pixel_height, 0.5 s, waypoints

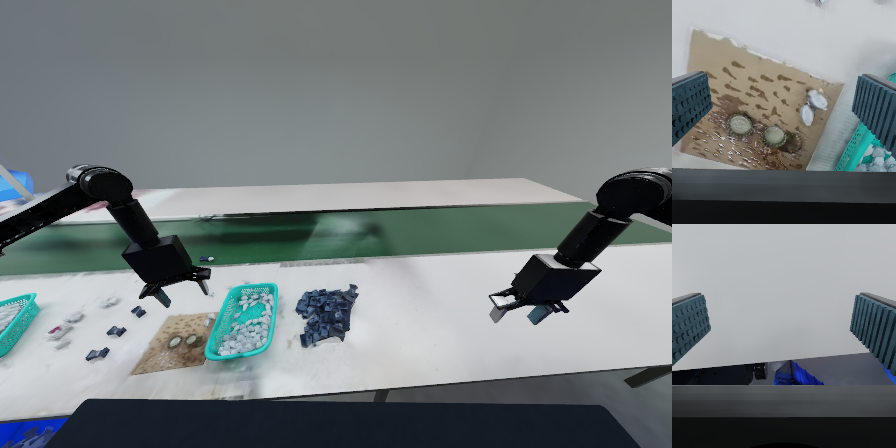R 444 467 272, -1 100 2, 100 1 -5, 84. L -432 475 344, 0 100 1, 91 0 42, 84. Base. Camera 559, 0 54 84, 100 1 0

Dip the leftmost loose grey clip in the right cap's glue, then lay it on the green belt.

R512320092 L207287055499448500500 B500500500
